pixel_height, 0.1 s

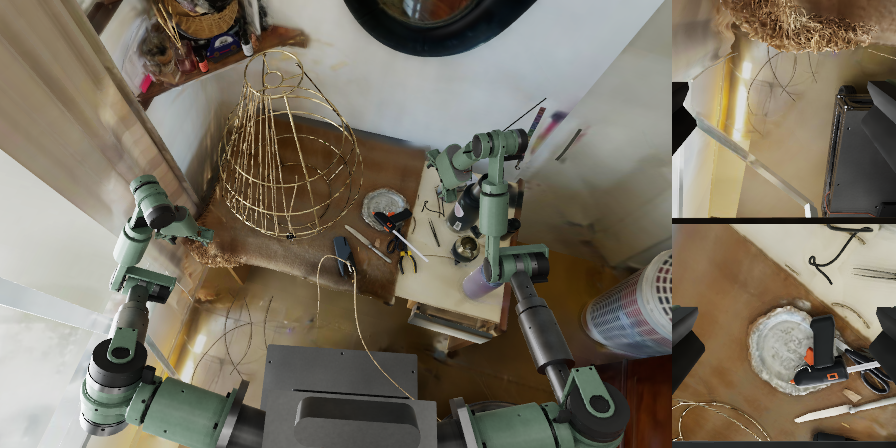R 309 1127 592, -5 97 25, 34 26 -91, 75. L -385 1152 406, 0 100 -2, 100 0 -5, 75. Camera 1338, 2 93 37, 100 -2 0

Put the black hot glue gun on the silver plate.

R420191149488503491500 L191243184500500500500
